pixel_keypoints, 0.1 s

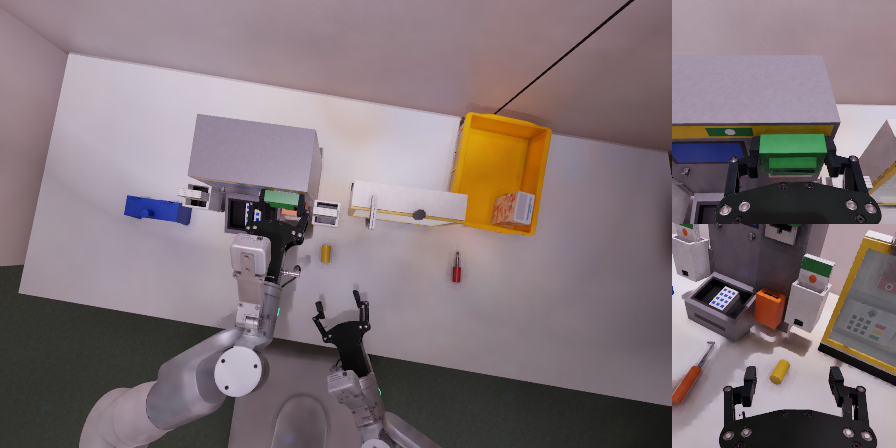R 5 152 686, -27 -92 28, 93 -32 -15, 68. L -88 -35 580, 14 -91 38, 99 14 -2, 55. Camera 812, 0 -5 -100

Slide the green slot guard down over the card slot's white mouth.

R520715500480629501526608499 L432574516466473515428465515
